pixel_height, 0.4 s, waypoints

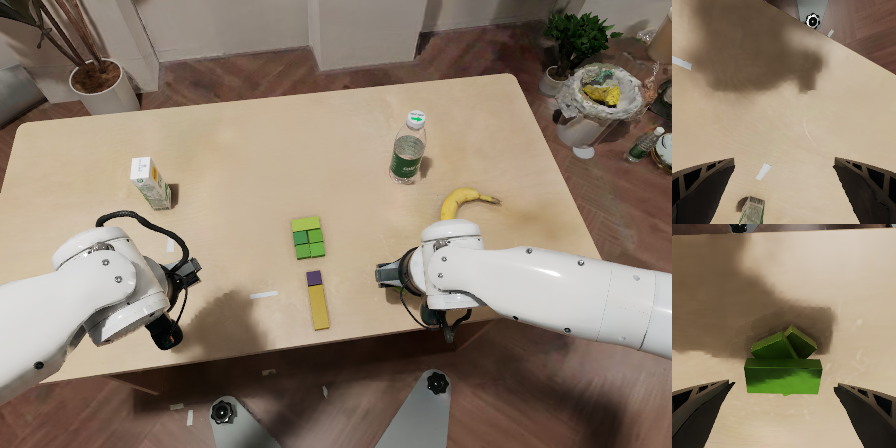R 137 717 295, -3 94 34, -99 0 -10, 72. L -269 640 224, -20 94 28, -82 0 -57, 70. Camera 772, 1 88 48, 100 -1 0

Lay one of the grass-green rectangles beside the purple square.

R409273041500500500501 L160293132500500500500
